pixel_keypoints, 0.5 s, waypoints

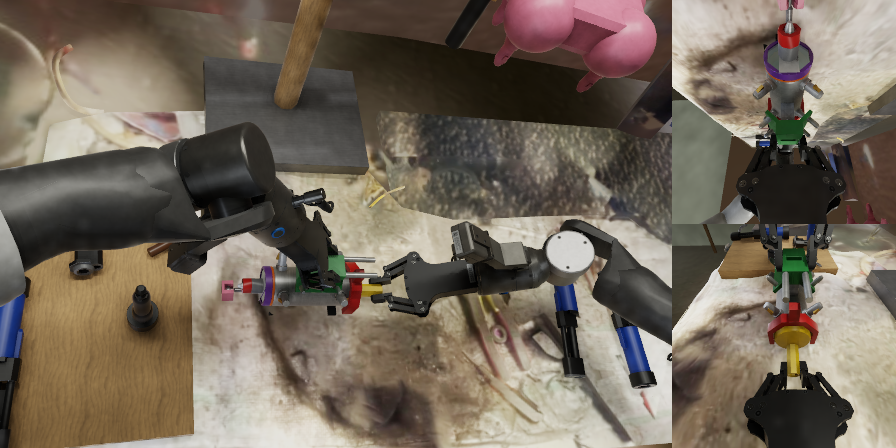R 59 94 772, -97 17 16, -9 -91 41, 17. L -7 50 666, 35 37 86, -8 -90 42, 28. Camera 707, 28 -44 -85

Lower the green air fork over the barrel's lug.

R625579500541608505540588496 L452510504493551494494574512
